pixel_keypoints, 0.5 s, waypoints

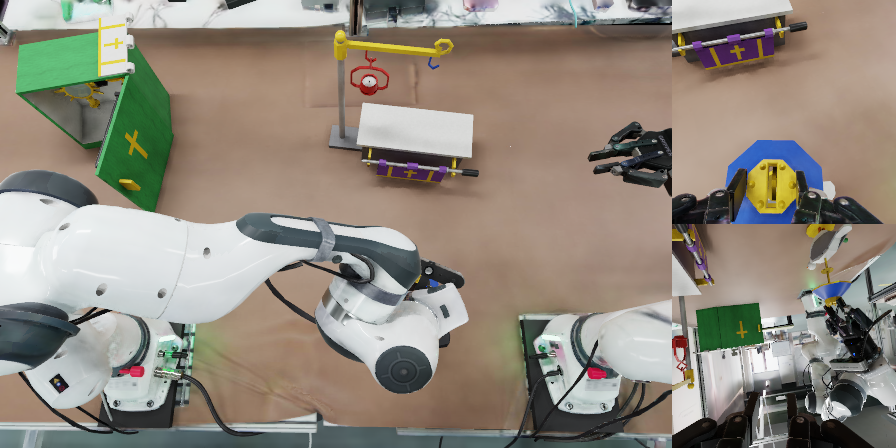R 488 -114 743, -97 17 19, 7 89 -45, 24. L 165 119 831, 24 -19 95, 92 37 -15, 42. Camera 1051, -2 -32 -95

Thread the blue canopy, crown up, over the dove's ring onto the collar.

R834389500759396498765421502 L577617507585587510575581503
